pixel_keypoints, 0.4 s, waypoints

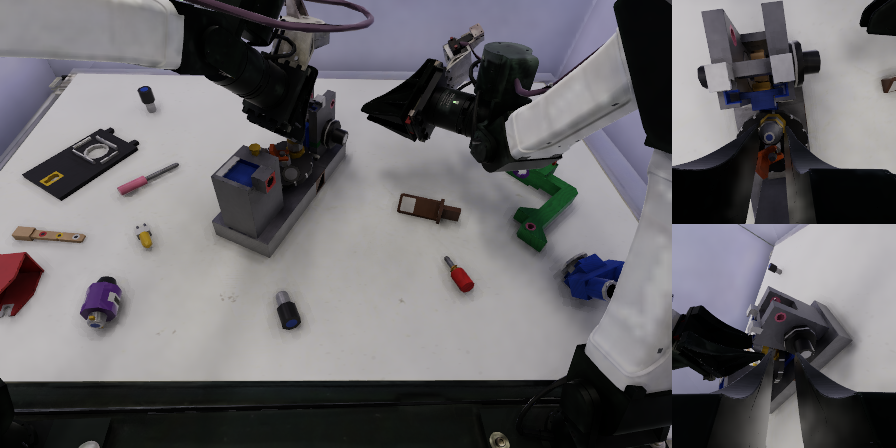R 62 -182 620, -79 -41 46, 37 28 89, 21. L -66 -148 611, 39 3 92, 83 43 -37, 24. Camera 483, 3 -65 -76

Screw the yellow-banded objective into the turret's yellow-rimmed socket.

R607363500535321504542339497 L399319533460367514453358504
